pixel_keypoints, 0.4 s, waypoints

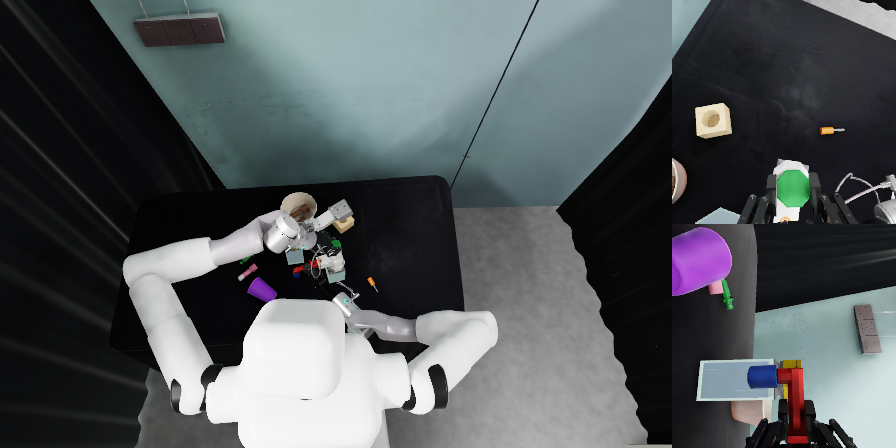R -93 141 1246, -67 -63 39, 0 -52 -85, 15. L -4 62 1176, 50 16 85, 48 77 -42, 32. Camera 1296, 1 -49 -87

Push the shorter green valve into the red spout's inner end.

R501603502476566498476562508 L477523500500535506498527494
